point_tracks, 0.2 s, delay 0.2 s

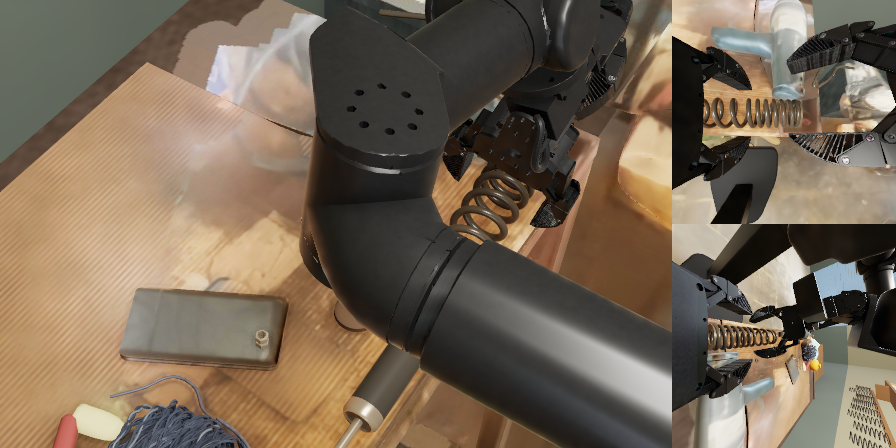R 207 -128 1097, -43 90 -8, -86 -38 35, 83. L 172 -32 1113, -4 35 94, 84 52 -16, 85. Camera 885, 0 -63 -78
0: (584.1, -1.9, 1.107)
1: (582.6, 117.5, 1.079)
2: (490.8, 83.5, 1.115)
10: (523.1, 145.6, 1.001)
11: (543.7, 219.0, 1.105)
12: (457.1, 167.6, 1.122)

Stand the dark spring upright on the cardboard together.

0: (582.1, 4.5, 1.112)
1: (581.0, 123.6, 1.084)
2: (488.8, 89.1, 1.120)
10: (521.2, 150.1, 1.011)
11: (542.0, 222.6, 1.115)
12: (455.8, 171.3, 1.132)
